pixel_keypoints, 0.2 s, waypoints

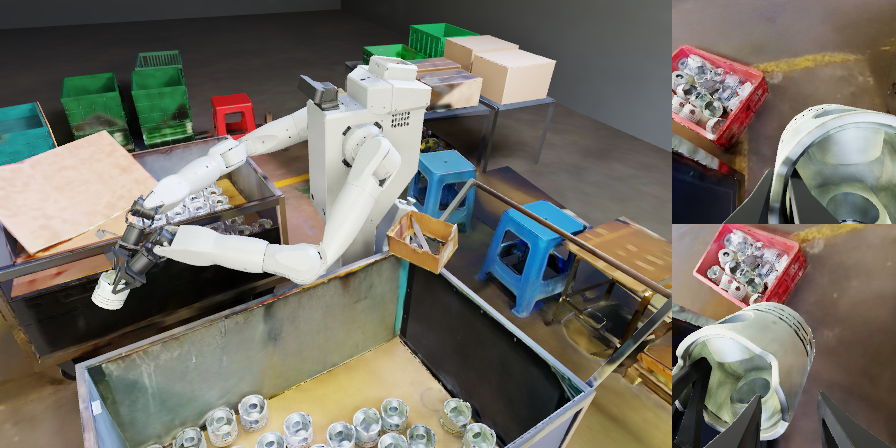R -697 146 1408, -35 93 -12, -50 -8 86, 35. L -671 200 1338, -69 72 -2, -43 -39 82, 10. Base. Camera 1428, 0 -83 -56

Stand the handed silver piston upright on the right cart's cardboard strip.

R298523501284577498282572504 L309555500281595497281601503
